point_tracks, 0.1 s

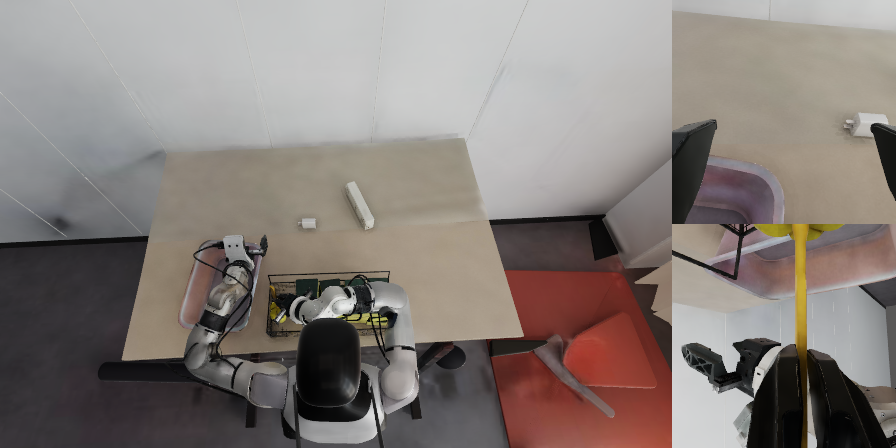R -151 194 932, -67 -9 73, -56 71 -42, 5. L -248 42 1045, 4 -65 76, 99 -5 -10, 79. Camera 1110, -2 -50 -86
0: (306.0, 311.6, 0.844)
1: (280.6, 295.0, 0.937)
2: (274.5, 302.8, 0.926)
10: (240.3, 269.4, 0.954)
11: (267.1, 237.7, 1.040)
12: (233.8, 239.3, 1.050)

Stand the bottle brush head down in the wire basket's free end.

0: (306.7, 313.1, 0.853)
1: (280.9, 297.6, 0.945)
2: (276.1, 303.8, 0.937)
